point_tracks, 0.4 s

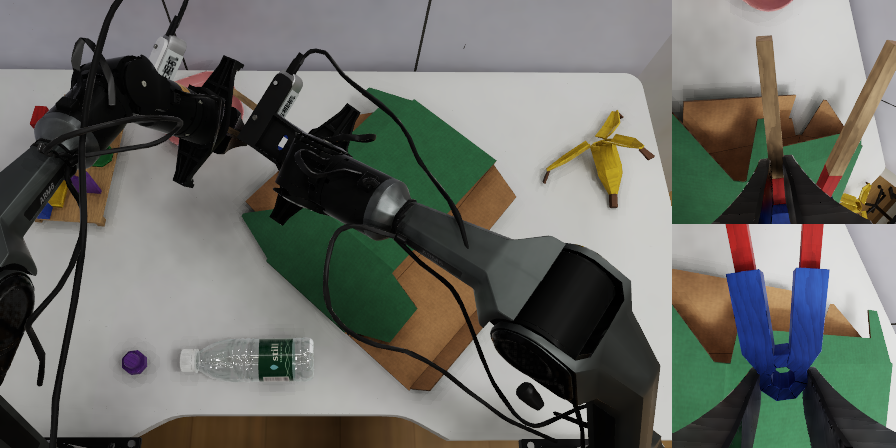R -28 -81 795, -1 -14 99, 57 -82 -11, 26. L -129 -119 801, 39 7 92, 41 -91 -10, 8. Camera 856, 1 -39 -92
0: (312.7, 166.8, 0.676)
1: (305.0, 176.7, 0.798)
2: (324.9, 147.5, 0.792)
10: (182.3, 112.9, 0.691)
11: (242.6, 124.5, 0.800)
12: (234.3, 144.2, 0.803)

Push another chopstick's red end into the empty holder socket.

0: (307.4, 167.0, 0.676)
1: (303.0, 167.9, 0.795)
2: (311.6, 155.3, 0.793)
10: (196.1, 121.6, 0.690)
11: (255.4, 138.6, 0.798)
12: (249.2, 152.4, 0.799)
